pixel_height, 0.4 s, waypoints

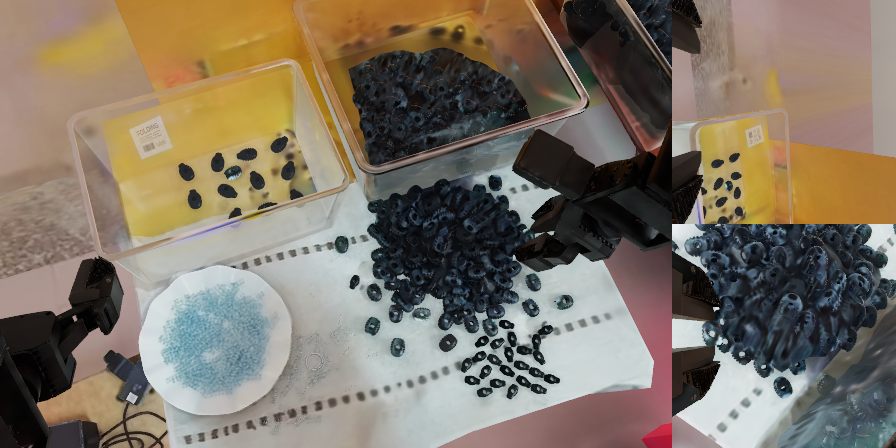R 260 850 331, -24 95 20, 48 -6 87, 23. L -287 639 218, -19 58 79, 97 1 23, 82. Camera 879, 0 92 38, 100 0 0

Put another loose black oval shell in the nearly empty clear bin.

R469200139497528504477
